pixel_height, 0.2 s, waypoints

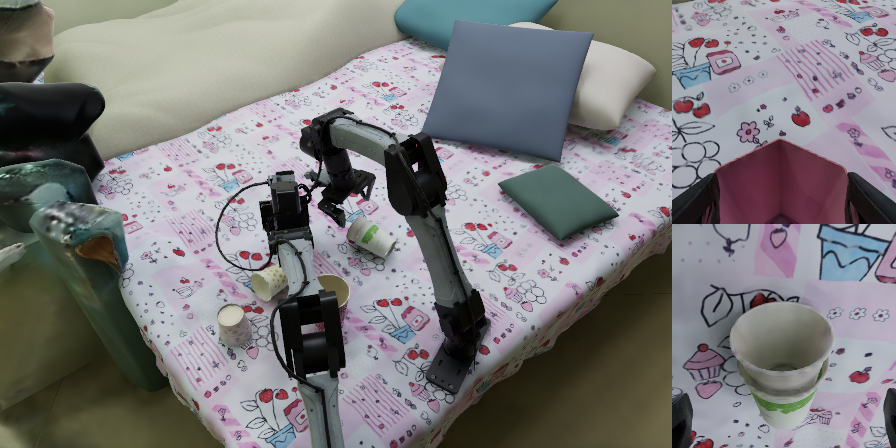R 41 815 857, 25 97 0, 62 -17 77, 97. L -130 800 862, -19 40 90, 98 0 21, 62. Camera 901, 0 71 70, 100 0 0

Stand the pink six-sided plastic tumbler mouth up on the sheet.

R358221057495501497501 L284210080498500498498
